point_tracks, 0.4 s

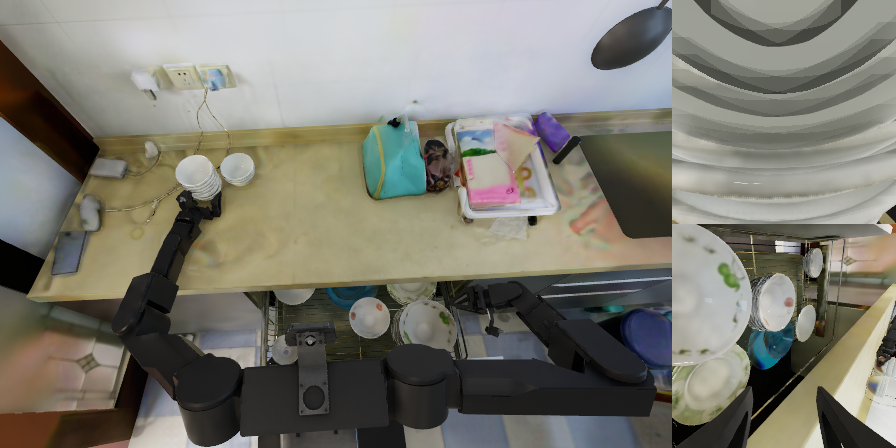R 362 242 1016, -77 30 56, -63 -35 -69, 45. L -453 -111 1183, 21 -81 54, 98 18 -11, 92. Camera 1021, -1 -46 -89
0: (497.7, 296.9, 0.949)
1: (460.3, 306.2, 1.038)
2: (452.0, 302.1, 0.993)
10: (191.7, 219.8, 1.118)
11: (221.9, 195.0, 1.177)
12: (191.9, 189.5, 1.189)

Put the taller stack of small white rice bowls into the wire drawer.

0: (497.7, 297.0, 0.949)
1: (460.5, 306.3, 1.038)
2: (451.9, 302.2, 0.993)
10: (186.3, 216.2, 1.093)
11: (211.4, 189.1, 1.150)
12: (191.6, 185.6, 1.158)
